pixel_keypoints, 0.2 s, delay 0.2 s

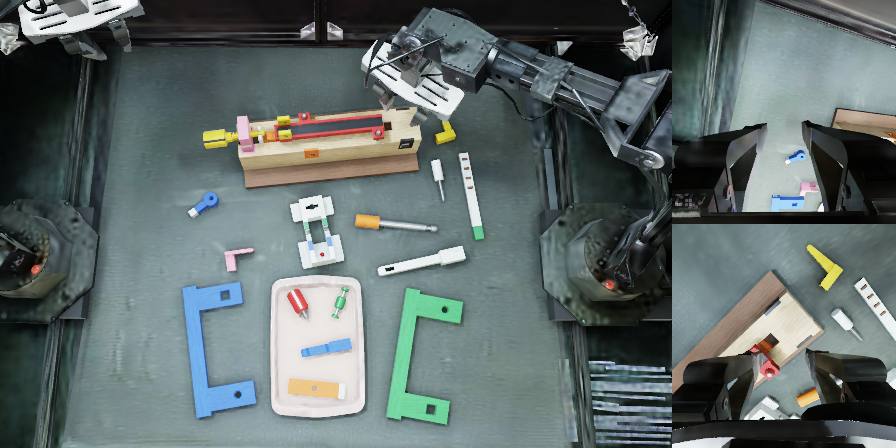R 104 -177 935, 0 26 97, 81 57 -15, 37. L -323 -252 851, 4 16 99, 96 -27 0, 29. Camera 993, 1 -25 -97

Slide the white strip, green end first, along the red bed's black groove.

R597282506569327503598347507 L239176500296233500262249500
